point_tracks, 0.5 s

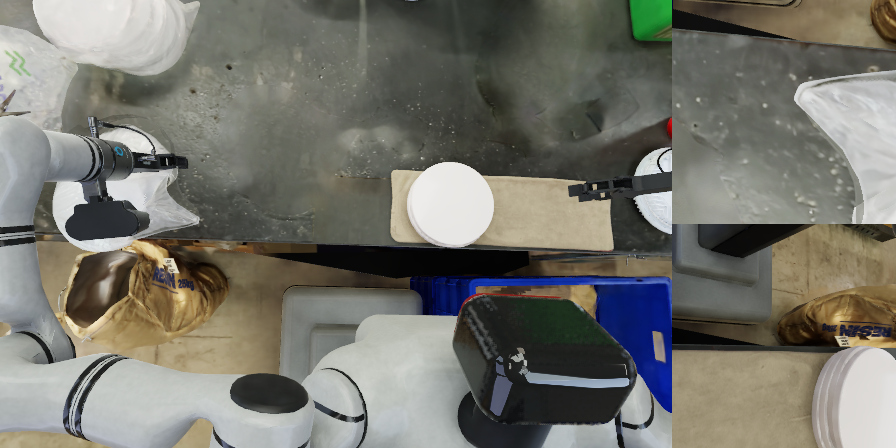R 421 -53 640, -72 10 69, -69 -8 -72, 62. L -304 -106 674, 8 -11 99, -99 9 9, 49. Camera 723, 10 -13 -99
0: (677.5, 180.7, 0.557)
1: (587.9, 196.3, 0.669)
2: (577.2, 189.5, 0.610)
10: (124.3, 161.7, 0.555)
11: (148.9, 167.3, 0.677)
12: (185.5, 163.1, 0.671)

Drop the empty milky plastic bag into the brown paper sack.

0: (677.4, 180.6, 0.557)
1: (587.9, 196.3, 0.669)
2: (577.1, 189.5, 0.610)
10: (130.1, 161.7, 0.567)
11: (164.5, 165.8, 0.687)
12: (178.4, 164.4, 0.685)
